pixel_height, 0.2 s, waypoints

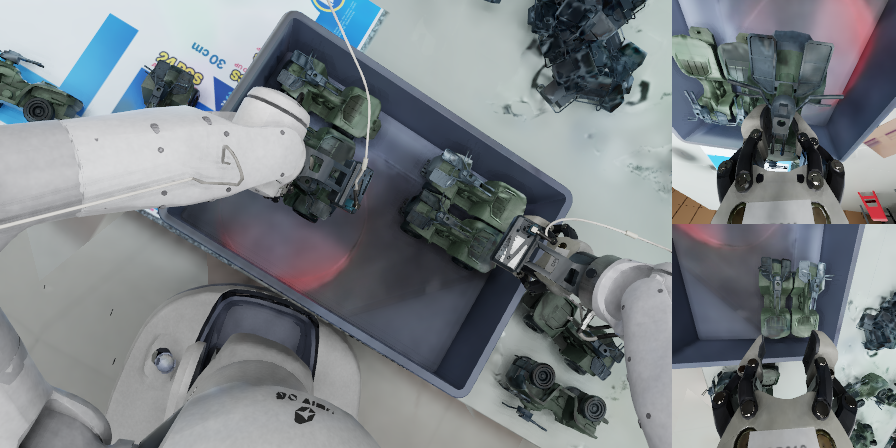R 378 749 21, -28 89 35, 49 -18 85, 55. L 40 805 125, 18 98 0, -40 8 -91, 26. Camera 956, 14 99 6, 99 -14 0

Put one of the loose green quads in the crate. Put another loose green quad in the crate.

R517244207500500500501 L288180118499500501474
